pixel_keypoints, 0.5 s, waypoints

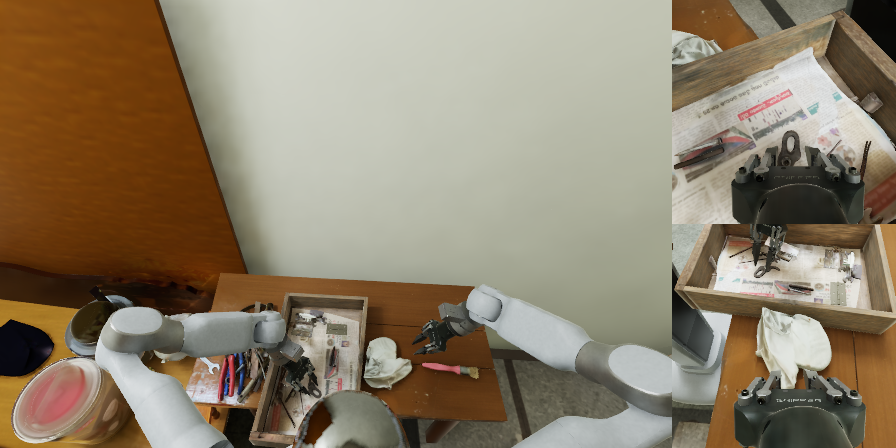R 247 387 1065, -49 60 64, -1 -73 68, 30. L -75 533 1102, 41 79 46, -54 62 -57, 37. Camera 1200, 0 -68 -74

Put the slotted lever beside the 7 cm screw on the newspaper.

R605662500580698497577671503 L461714507472762504483734509
